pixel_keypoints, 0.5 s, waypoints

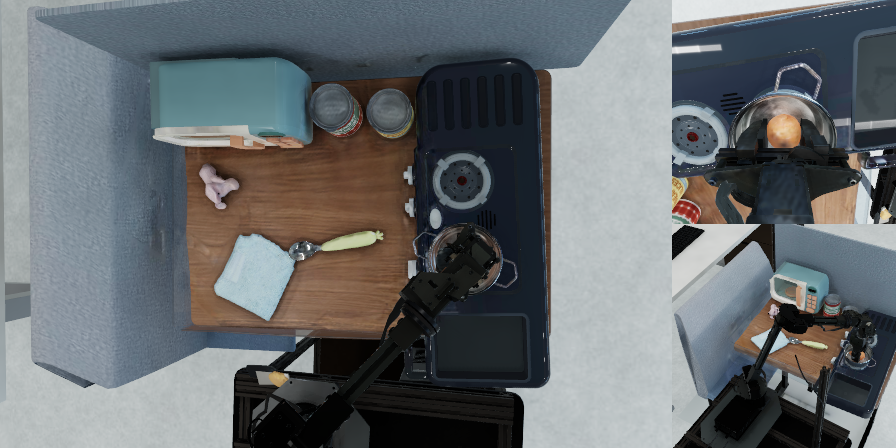R 182 50 800, 22 0 98, -11 99 3, 32. Camera 892, -22 2 -98

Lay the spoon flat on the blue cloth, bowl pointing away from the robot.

R631563496633518496628589497
